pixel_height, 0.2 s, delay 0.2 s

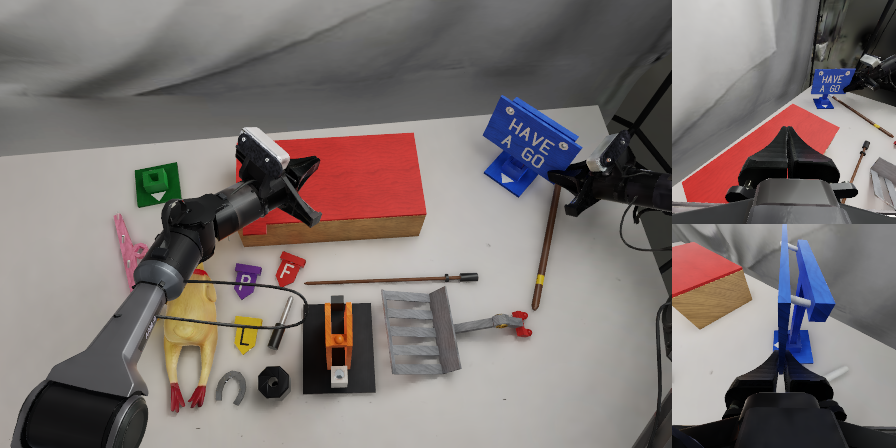R 395 801 479, -62 58 53, 68 6 73, 5. L -39 677 421, 66 35 66, 71 1 -71, 0. Camera 899, 0 90 43, 100 0 0

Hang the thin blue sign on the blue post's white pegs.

R559172095500500500495 L311165221500500500500
